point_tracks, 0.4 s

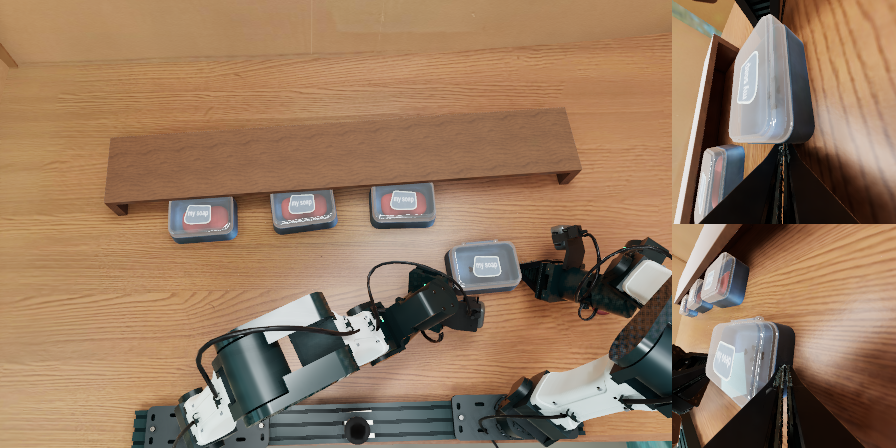R 342 85 907, -58 -17 79, 80 3 60, 0. L 203 106 903, 59 -30 75, 0 93 37, 0. Camera 903, -1 -35 -94
0: (586.0, 288.0, 0.812)
1: (518.6, 270.2, 0.901)
2: (524.8, 270.0, 0.913)
10: (415.5, 310.5, 0.813)
11: (446.0, 286.8, 0.907)
12: (446.9, 277.2, 0.899)

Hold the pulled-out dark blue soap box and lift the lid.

0: (580.8, 292.8, 0.817)
1: (513.4, 277.0, 0.905)
2: (519.6, 276.8, 0.918)
10: (419.1, 311.1, 0.813)
11: (450.2, 291.1, 0.907)
12: (451.5, 276.1, 0.896)
